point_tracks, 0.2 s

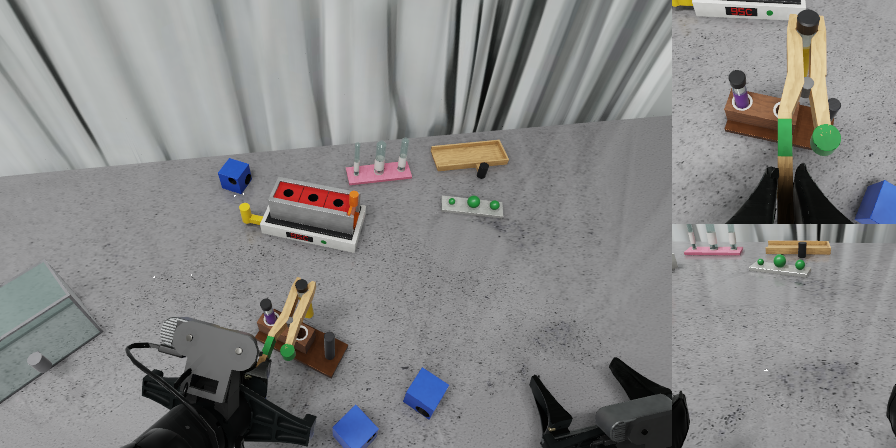R 307 193 609, -19 -61 77, 98 -18 10, 100. L -85 158 522, 25 -17 95, 96 18 -21, 8. Camera 657, 0 -60 -80
0: (644.6, 473.4, 0.517)
1: (535.1, 387.8, 0.603)
2: (623.3, 367.7, 0.615)
10: (199.9, 435.9, 0.408)
11: (269.0, 373.2, 0.520)
12: (245.3, 367.0, 0.525)

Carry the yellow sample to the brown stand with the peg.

0: (644.6, 473.4, 0.517)
1: (535.1, 387.8, 0.604)
2: (623.4, 367.7, 0.615)
10: (202.5, 441.5, 0.416)
11: (261.3, 377.7, 0.531)
12: (244.2, 373.1, 0.534)
